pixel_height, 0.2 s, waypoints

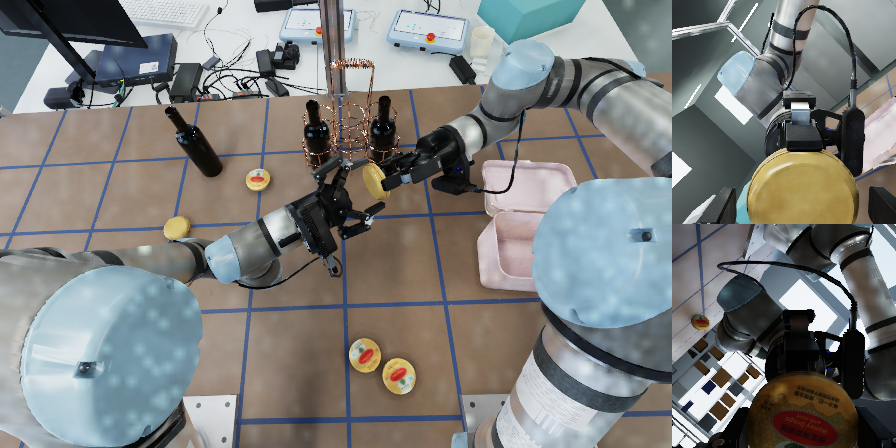R 48 502 309, -88 0 -48, 34 -71 -62, 72. L 49 501 310, 87 0 49, 35 71 -62, 88. Camera 789, -5 91 41, 100 5 0

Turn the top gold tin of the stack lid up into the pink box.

R377181288500500500460 L375183290500500500500
